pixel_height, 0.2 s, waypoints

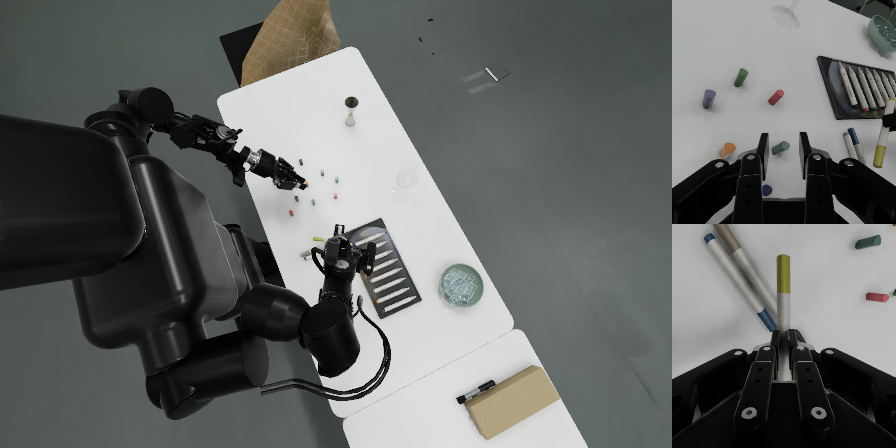R 0 931 199, -3 93 35, 14 -34 93, 11. L -110 910 390, 77 62 -18, 17 -47 -87, 30. Camera 1012, 0 96 27, 100 0 0

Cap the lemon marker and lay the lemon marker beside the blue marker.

R331253055472437513494 L283175088540524531501
